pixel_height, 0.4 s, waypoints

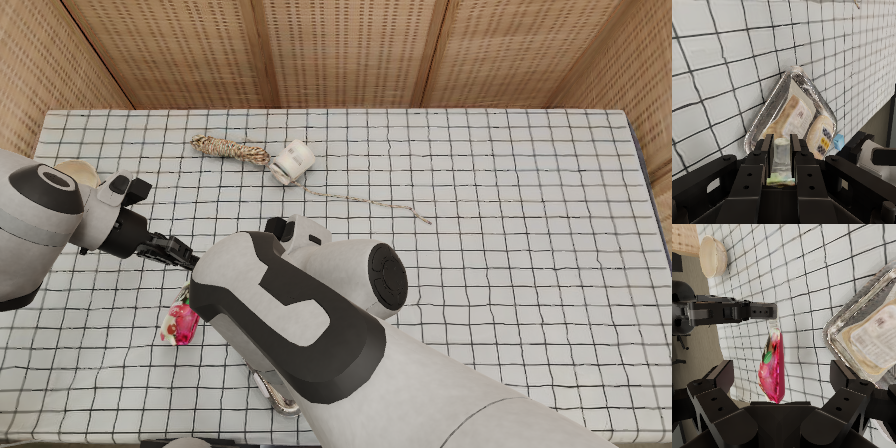R -161 671 159, -66 74 13, 72 67 -15, 85. L -250 739 220, 67 72 -18, 70 -70 -15, 15. Camera 874, 0 93 37, 100 0 0

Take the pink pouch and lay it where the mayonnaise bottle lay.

R232289203500500500501 L219243144494495485485
